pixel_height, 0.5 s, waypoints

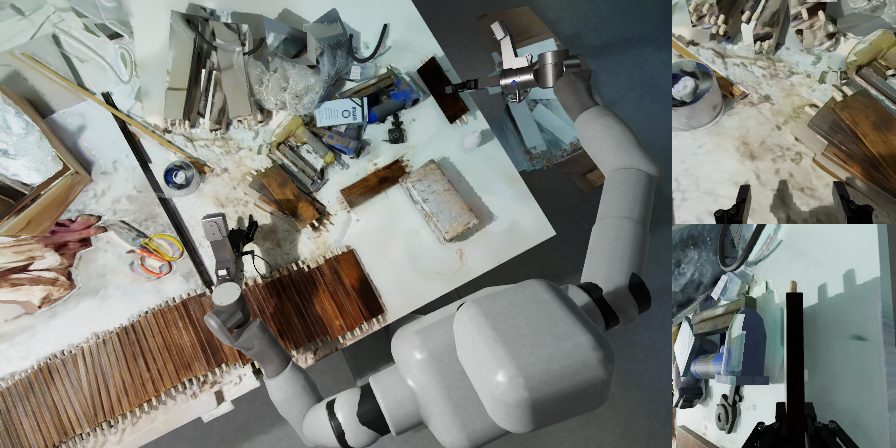R 304 1167 566, -80 60 9, 59 74 32, 14. L -250 1116 197, -9 61 79, 99 -4 15, 70. Camera 1209, 0 99 17, 100 0 0

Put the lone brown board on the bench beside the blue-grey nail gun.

R453089043500500500522
